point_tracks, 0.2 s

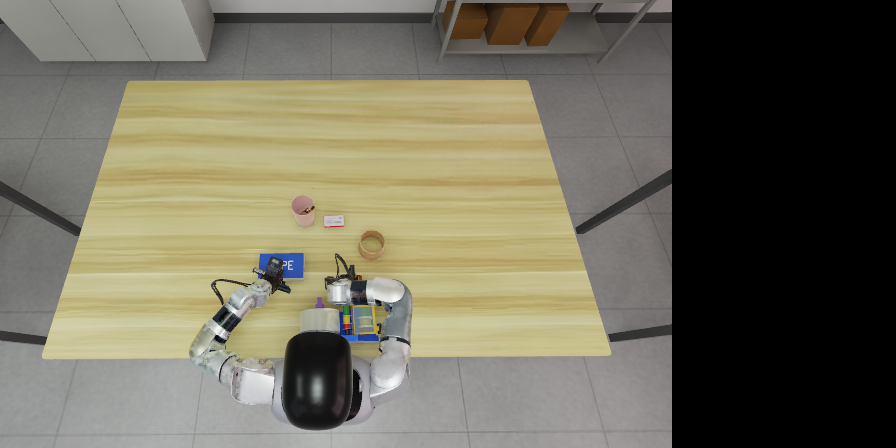R 53 170 1086, 21 -6 98, 8 100 4, 16. L -172 148 1081, 22 -25 94, -95 -29 14, 0. Camera 1101, 0 -40 -92
0: (345.8, 287.2, 0.968)
1: (352.3, 272.4, 1.085)
2: (353.2, 283.8, 1.086)
10: (265.2, 287.4, 0.968)
11: (278.0, 270.3, 1.082)
12: (283.9, 272.2, 1.080)

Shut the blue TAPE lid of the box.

0: (344.5, 287.6, 0.971)
1: (353.2, 270.0, 1.085)
2: (354.7, 287.6, 1.087)
10: (264.9, 288.3, 0.969)
11: (277.1, 272.0, 1.085)
12: (283.1, 274.0, 1.083)
